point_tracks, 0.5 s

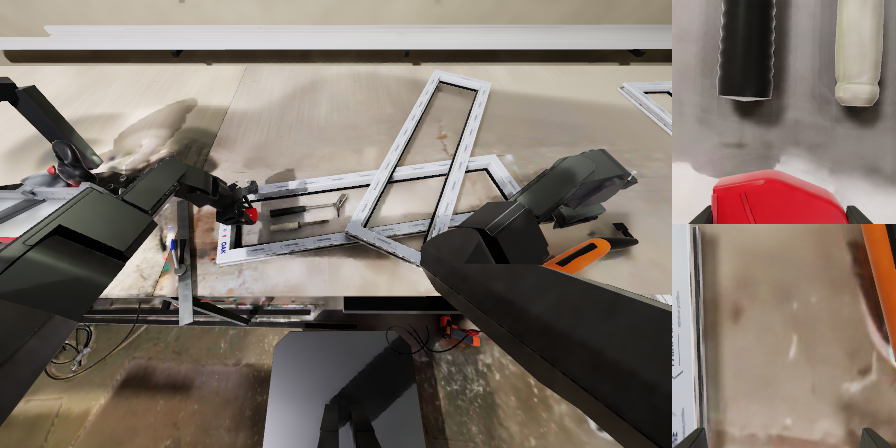R 523 -22 546, 33 42 84, 16 86 -49, 59. L -260 -27 675, 41 37 84, 22 85 -48, 50. Base. Camera 626, 0 -50 -87
0: (579.4, 187.8, 0.444)
1: (540.8, 202.0, 0.565)
2: (561.3, 229.3, 0.526)
10: (215.8, 196.2, 0.575)
11: (250.2, 224.9, 0.658)
12: (249.4, 205.8, 0.692)
base: (0.000, 0.000, 0.000)

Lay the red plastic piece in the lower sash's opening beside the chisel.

0: (579.4, 187.8, 0.445)
1: (540.7, 201.9, 0.565)
2: (561.4, 229.4, 0.526)
10: (219.1, 201.3, 0.597)
11: (251.2, 223.7, 0.689)
12: (251.4, 216.4, 0.702)
